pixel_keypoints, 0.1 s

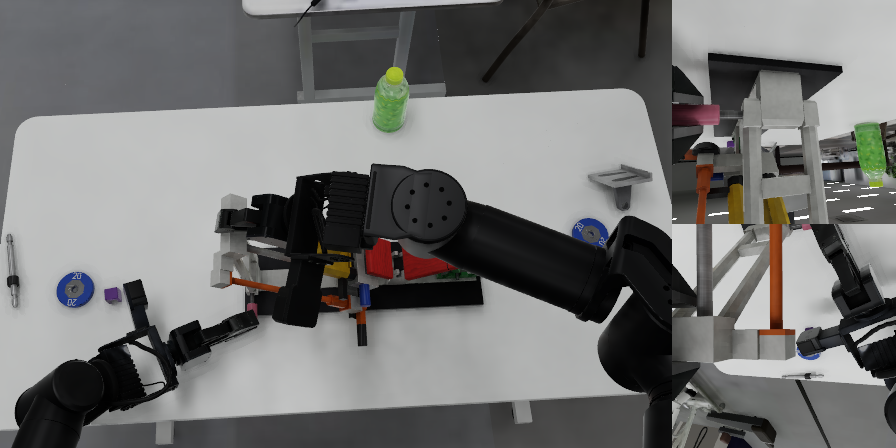R -135 4 907, -69 5 72, -71 -22 -67, 39. L -143 158 1076, 86 -33 39, 26 -38 -89, 16. Camera 1107, 0 -37 -93

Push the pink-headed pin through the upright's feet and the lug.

R458497500418511500384497500 L342688500413641507410646494
